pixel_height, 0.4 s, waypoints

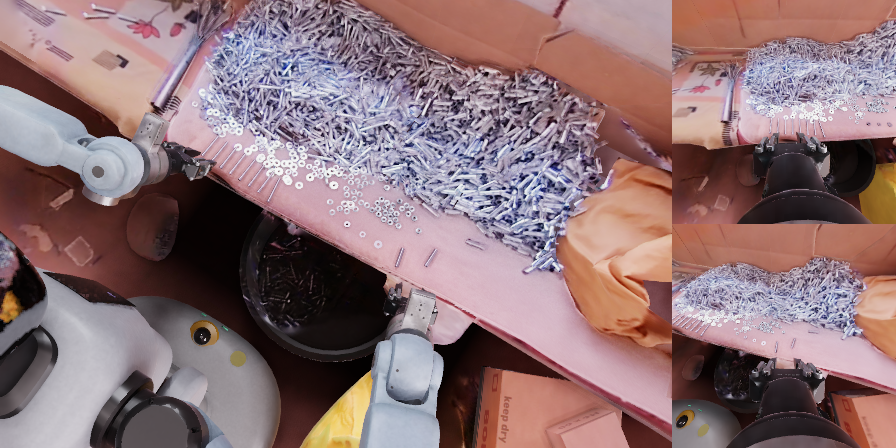R 146 1119 231, 15 82 56, 96 1 -27, 40. L -267 1122 503, 30 85 43, 84 -2 -54, 40. Camera 1231, 0 95 31, 100 0 0

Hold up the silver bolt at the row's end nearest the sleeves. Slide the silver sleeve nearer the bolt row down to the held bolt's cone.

R399275081493503501489 L241187078492490506488
